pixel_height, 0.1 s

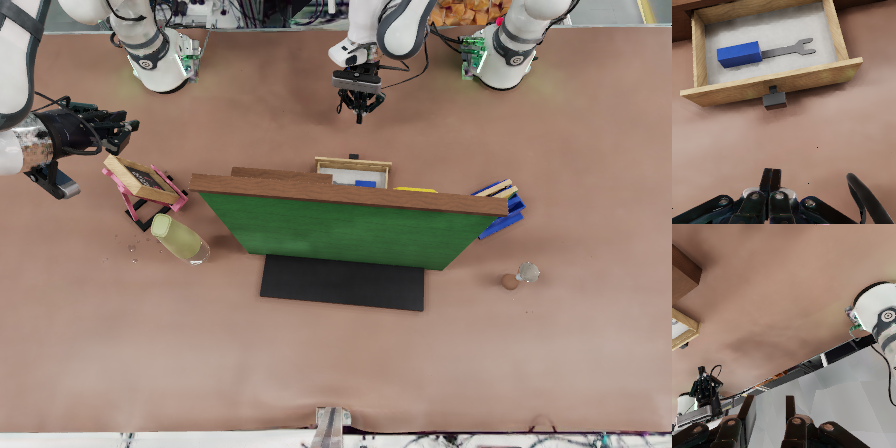R -413 647 444, 35 68 64, -81 -13 57, 26. L 51 951 652, -3 92 -39, -96 7 26, 0. Camera 1042, -1 94 34, 100 2 0

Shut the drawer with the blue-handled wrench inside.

R126120395 L355130067487481511500
